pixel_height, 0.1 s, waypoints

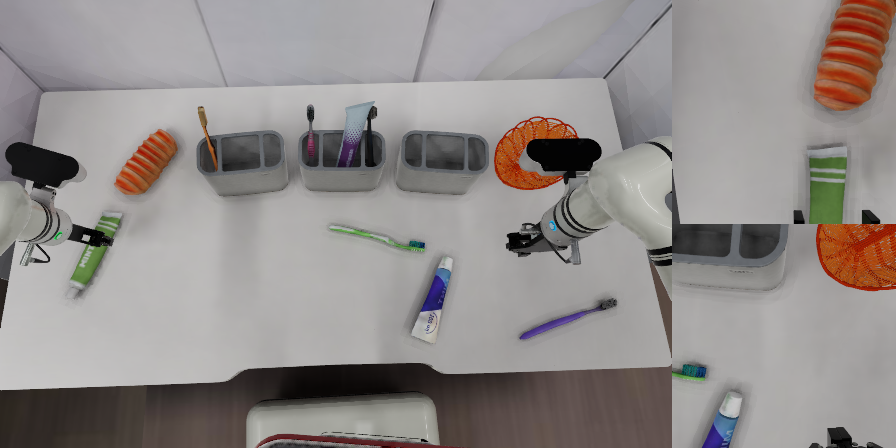R 314 765 196, -1 100 1, 100 1 2, 0. L -435 817 234, -12 98 18, 96 15 -22, 51. Camera 877, 1 95 30, 100 -1 0

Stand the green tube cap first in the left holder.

R523250112 L098231032499502500501
